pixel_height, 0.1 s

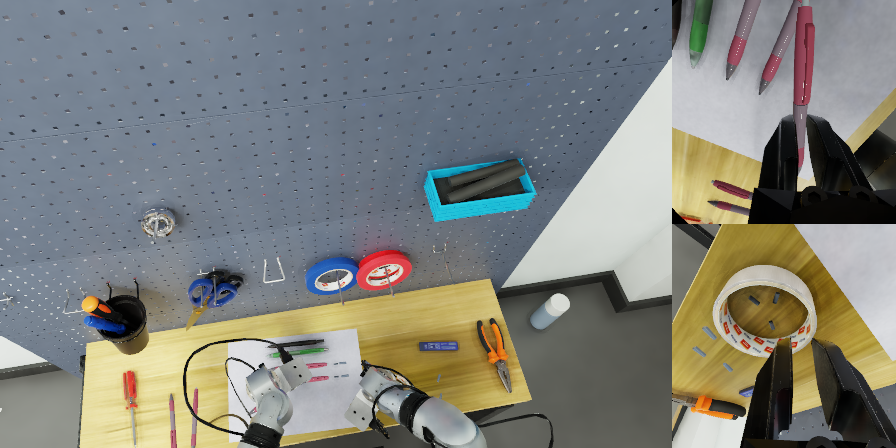R 109 1084 218, 15 97 19, -80 0 60, 14. L -121 1085 191, -1 100 7, 55 6 -83, 9. Camera 1132, 1 87 49, 100 -1 0

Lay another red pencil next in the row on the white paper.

R389385048495490500500 L285396044500521500491
